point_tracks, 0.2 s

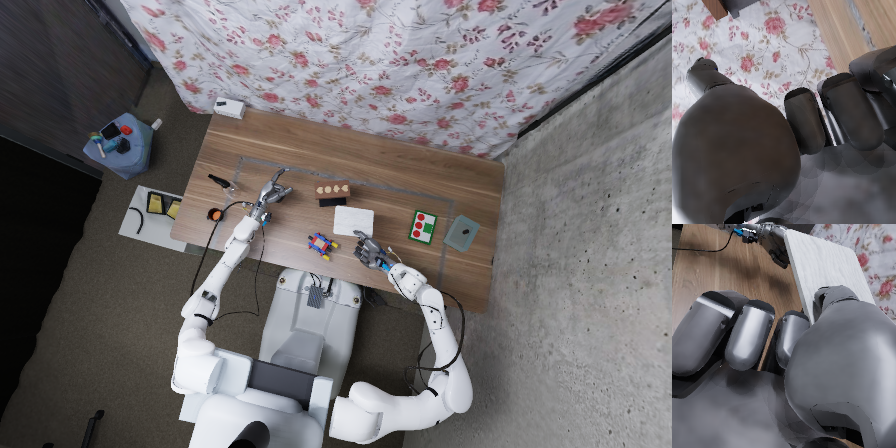R 69 26 1059, -72 -69 3, 21 -26 -94, 4, tips -22 -163 229, -21 -173 228, 0 -139 141, 17 -145 132, 34 -150 121. L -189 -174 1208, 98 -21 -6, -14 -81 57, 97, tips -55 117 234, -58 232 229, -8 139 139, 10 147 132, 30 150 125. Camera 1305, 0 -20 -98
0: (378.2, 253.6, 1.056)
1: (353.8, 231.8, 1.070)
2: (355.5, 230.3, 1.048)
3: (-0.022, -0.163, 0.229)
4: (-0.021, -0.173, 0.228)
5: (0.000, -0.139, 0.141)
6: (0.017, -0.145, 0.132)
7: (0.034, -0.150, 0.121)
10: (263.9, 189.0, 1.215)
11: (290.6, 173.0, 1.241)
12: (292.0, 193.1, 1.174)
13: (-0.055, 0.117, 0.234)
14: (-0.058, 0.232, 0.229)
15: (-0.008, 0.139, 0.139)
16: (0.010, 0.147, 0.132)
17: (0.030, 0.150, 0.125)

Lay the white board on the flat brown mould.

0: (373.1, 243.6, 1.061)
1: (347.9, 223.5, 1.078)
2: (348.9, 222.0, 1.059)
4: (-0.021, -0.174, 0.228)
10: (263.9, 189.0, 1.215)
11: (290.6, 172.9, 1.241)
12: (292.0, 193.1, 1.174)
